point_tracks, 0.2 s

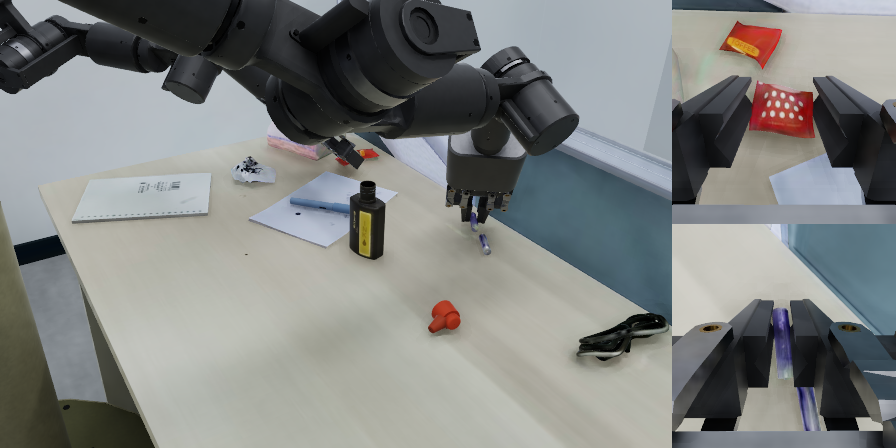R 208 -18 999, 10 41 91, 98 9 -15, 10. L 20 -124 1188, 59 42 69, 54 42 -73, 37. Camera 511, 0 -87 -50
0: (482.0, 173.6, 0.891)
1: (464.2, 211.0, 1.002)
2: (484.3, 212.7, 0.997)
10: (305.4, 119.7, 1.105)
11: (356.2, 160.6, 1.167)
12: (338.6, 149.7, 1.208)

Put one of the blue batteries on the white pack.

0: (477.5, 154.9, 0.877)
1: (462.4, 195.1, 0.988)
2: (476.0, 196.1, 0.985)
10: (292.6, 101.1, 1.088)
11: (342.4, 144.5, 1.151)
12: (331.1, 136.6, 1.182)
